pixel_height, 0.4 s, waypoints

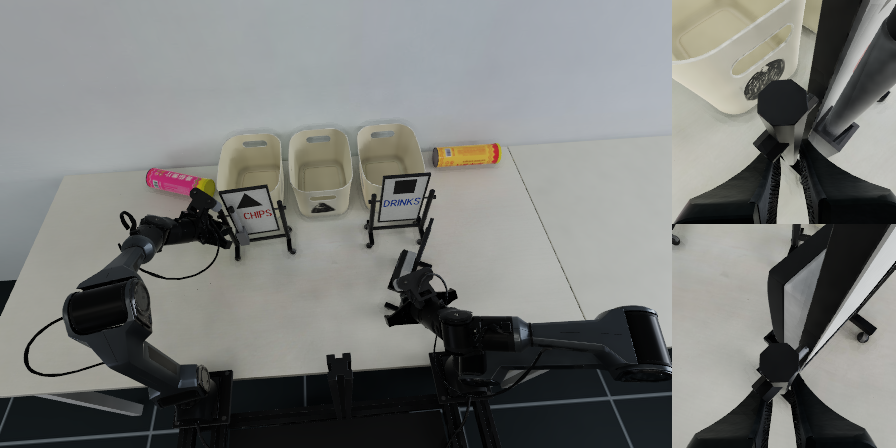R 145 802 317, -23 77 60, 93 0 37, 13. L -318 804 516, 37 78 51, 81 0 -59, 13. Camera 941, -2 84 55, 100 3 0

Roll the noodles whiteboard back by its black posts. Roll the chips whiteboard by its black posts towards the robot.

R395303137500463500487 L225228137500500500487
